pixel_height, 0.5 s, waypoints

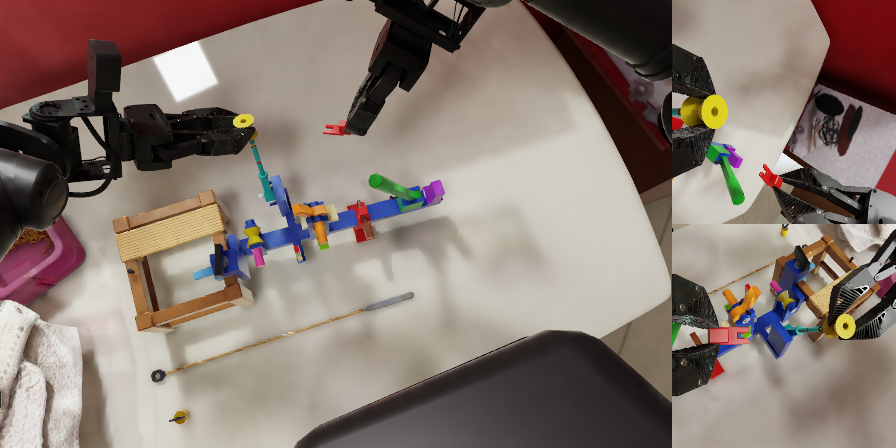R 23 640 303, -38 89 -26, 23 36 91, 13. L -134 682 318, 84 45 30, 49 -41 -77, 23. Camera 942, 0 97 24, 100 0 0

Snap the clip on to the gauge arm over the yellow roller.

R327124293498505498487 L247129258500500500477
